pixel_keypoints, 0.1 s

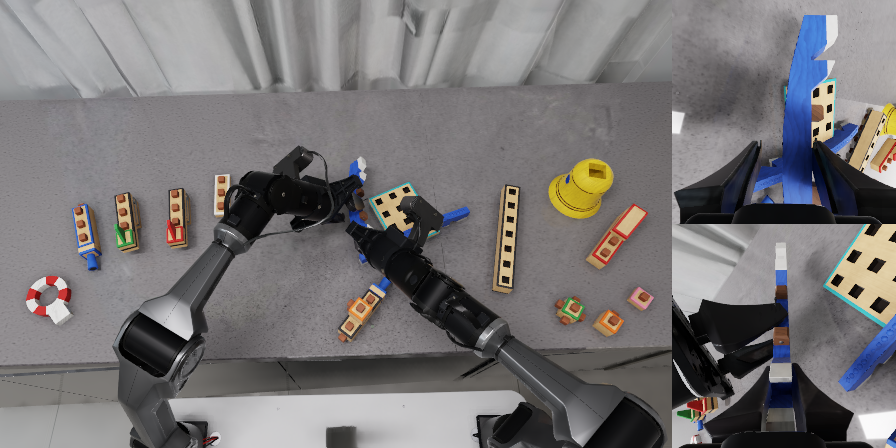R 45 18 838, -41 -36 84, 69 48 54, 14. L 27 -25 887, 57 9 82, 73 -52 -45, 41. Camera 888, -2 -42 -91

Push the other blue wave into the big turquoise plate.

R558560502520513506527521497 L474467498526464497500492500
